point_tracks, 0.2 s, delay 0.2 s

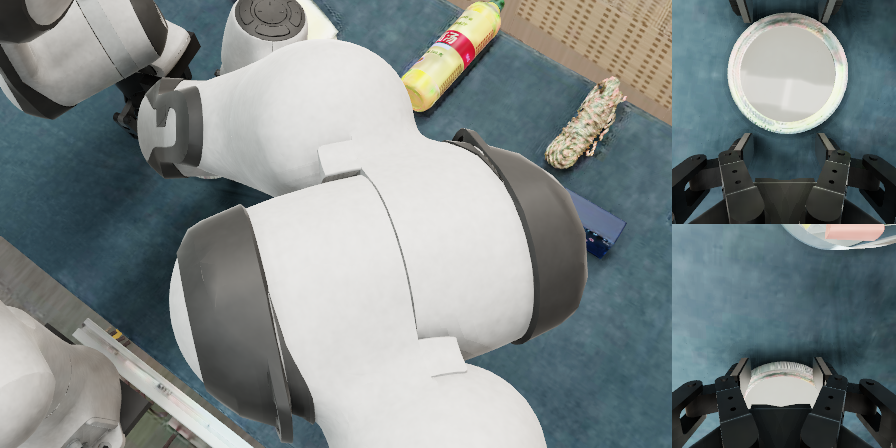R -126 -100 1011, -19 32 93, -43 82 -37, 56. L -234 -147 1038, 18 48 86, -43 82 -37, 56. Camera 902, 0 -41 -91
0: (252.9, 112.2, 0.899)
1: (258.6, 130.7, 1.025)
2: (232.7, 173.7, 0.997)
10: (137.1, 64.9, 0.935)
11: (158.1, 142.0, 1.024)
12: (185.6, 101.0, 1.052)

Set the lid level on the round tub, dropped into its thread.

0: (258.0, 116.0, 0.902)
1: (263.7, 134.6, 1.027)
2: (238.0, 177.5, 0.999)
10: (137.0, 65.9, 0.930)
11: (158.3, 143.6, 1.018)
12: (185.8, 102.4, 1.047)
